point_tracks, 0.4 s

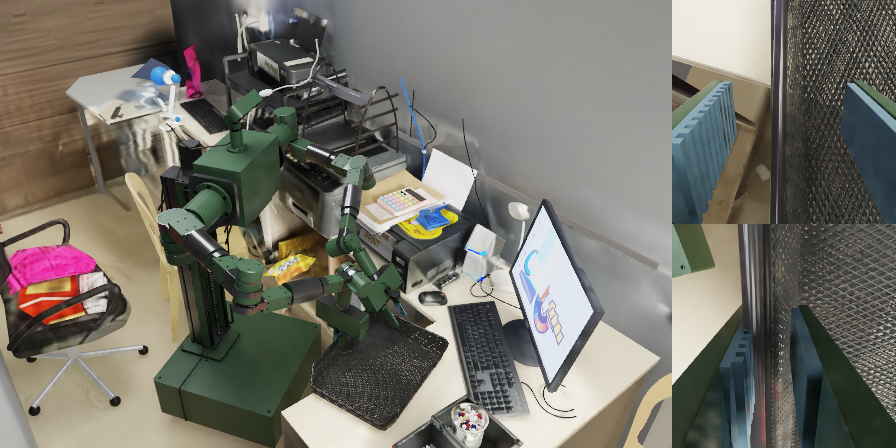R 9 352 1758, -6 80 60, 82 39 -43, 13. L 192 289 1826, 50 83 24, -57 52 -63, 46. Camera 1341, 0 -83 -56
0: (342.0, 314.0, 1.686)
1: (334.6, 339.9, 1.765)
2: (343.7, 345.2, 1.751)
10: (379.4, 286.1, 1.798)
11: (392.8, 324.2, 1.806)
12: (403.6, 310.9, 1.847)

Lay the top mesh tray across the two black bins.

0: (342.0, 314.0, 1.686)
1: (336.4, 340.9, 1.762)
2: (341.9, 344.1, 1.754)
10: (380.4, 287.3, 1.797)
11: (395.1, 323.6, 1.811)
12: (403.2, 313.5, 1.842)
